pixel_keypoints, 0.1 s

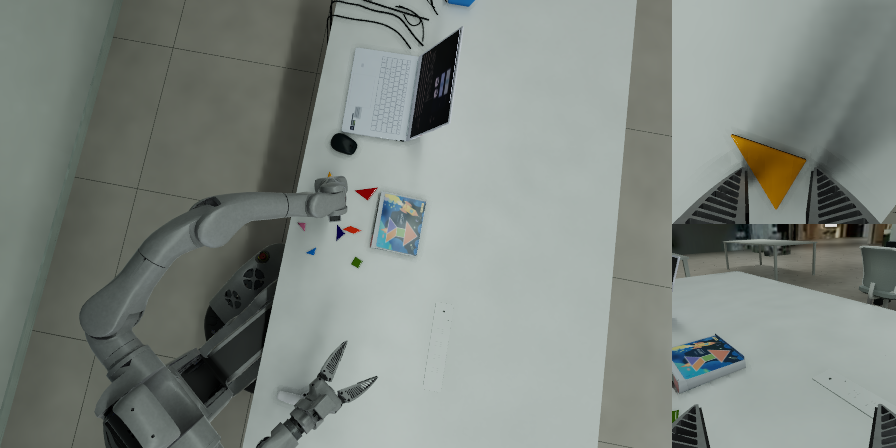R 67 394 1246, 70 -57 43, 66 75 -9, 119. L -21 -144 1491, -5 -24 97, -99 11 -2, 46. Camera 1477, 0 -13 -99

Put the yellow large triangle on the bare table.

R494749500508678500538730500 L495446500483439500504436500
